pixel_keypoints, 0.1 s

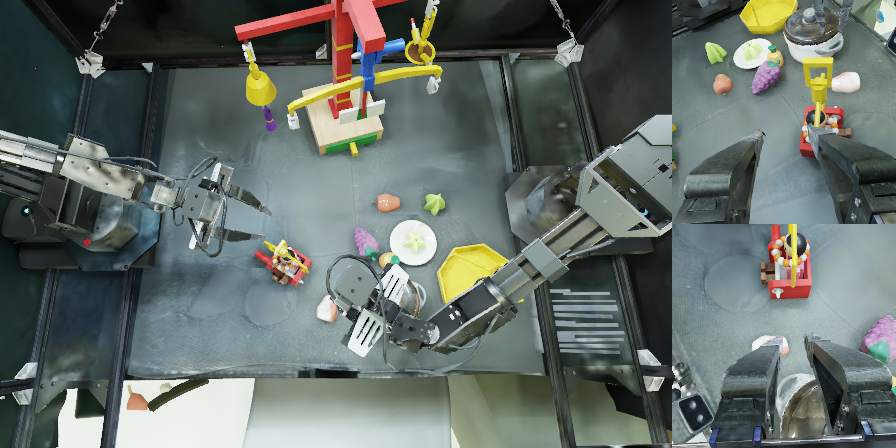R 10 125 707, -61 -14 78, 53 -81 26, 17. L -135 0 716, 86 30 41, -29 95 -9, 35. Camera 828, 0 -29 -96

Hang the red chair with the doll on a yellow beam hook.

R555640506503619508513597505 L357473496415539469429491475
